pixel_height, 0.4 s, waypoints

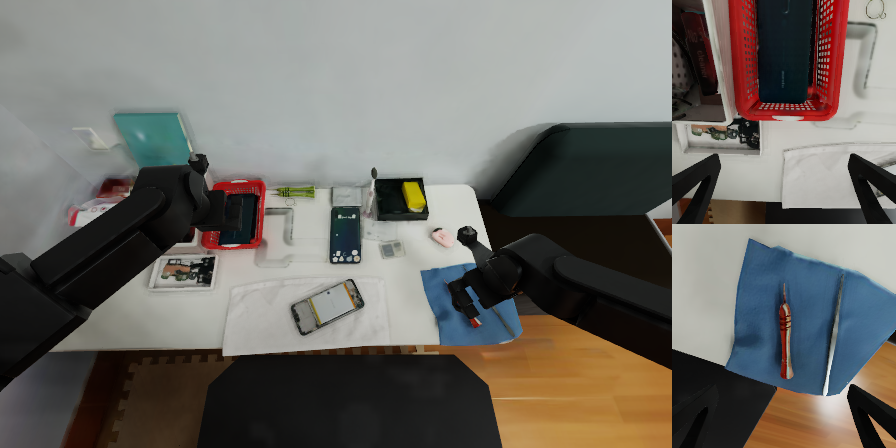R 276 571 175, 0 100 0, 91 0 42, 99. L -246 515 296, -1 99 16, 100 0 7, 99. Base. Camera 669, 0 86 50, 100 0 0

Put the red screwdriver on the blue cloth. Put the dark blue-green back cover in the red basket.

done
